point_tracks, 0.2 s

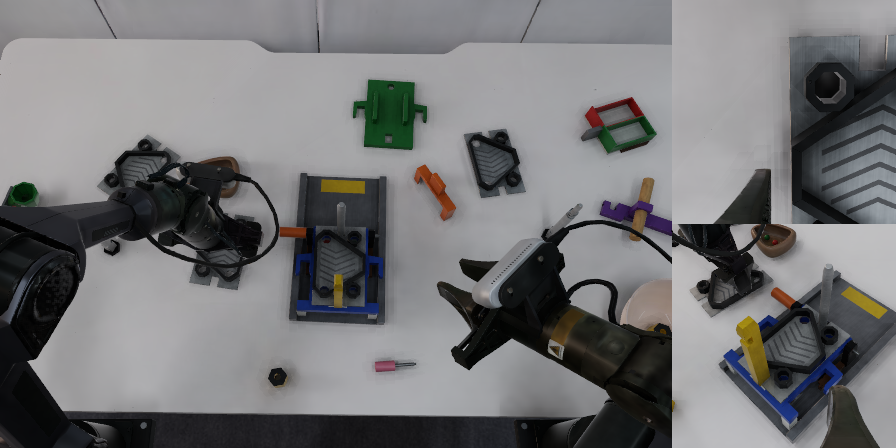R 143 65 629, -59 -30 75, 72 -61 32, 33. L -188 27 872, 2 23 97, 99 14 -6, 99. Camera 858, 0 -38 -92
0: (551.2, 325.7, 0.538)
1: (444.3, 295.1, 0.620)
2: (474.1, 265.6, 0.637)
10: (198.3, 223.4, 0.756)
11: (254.7, 245.8, 0.869)
12: (182.5, 235.4, 0.876)

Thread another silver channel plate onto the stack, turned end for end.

0: (549.9, 324.9, 0.540)
1: (443.9, 295.2, 0.623)
2: (473.4, 266.0, 0.640)
10: (200.0, 225.8, 0.767)
11: (255.8, 247.1, 0.880)
12: (184.7, 236.9, 0.887)
